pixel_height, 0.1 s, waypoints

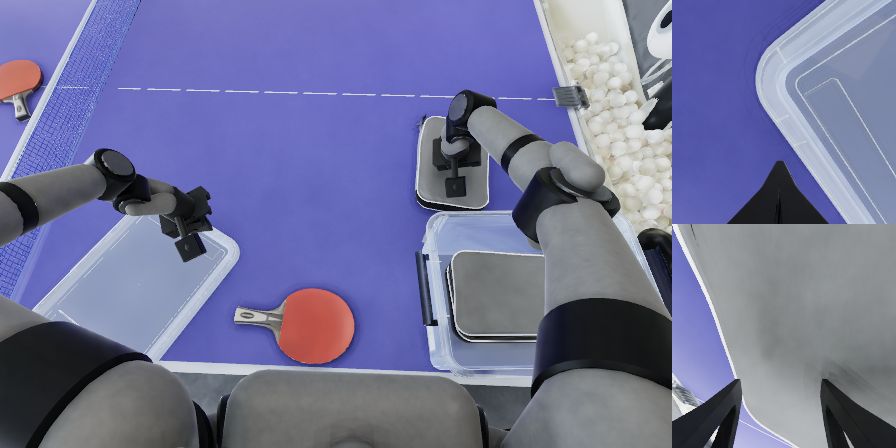R 304 714 495, 48 86 18, -88 45 17, 49. L -281 698 321, 24 97 5, -90 24 -37, 0. Camera 775, 0 91 42, 100 0 0

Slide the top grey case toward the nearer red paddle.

R464164059500501500501 L209226077500500500500
